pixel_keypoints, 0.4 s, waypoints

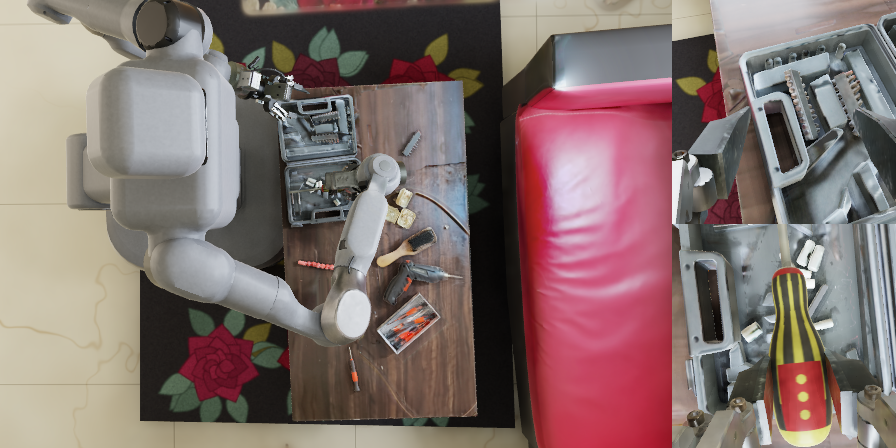R 18 -100 1899, -26 3 96, -11 -99 0, 32. L -84 -311 1868, 72 14 69, -19 98 1, 62. Camera 1992, -3 0 -100

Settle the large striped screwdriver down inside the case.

R517448500503452500504441500 L432304500465343500471301500
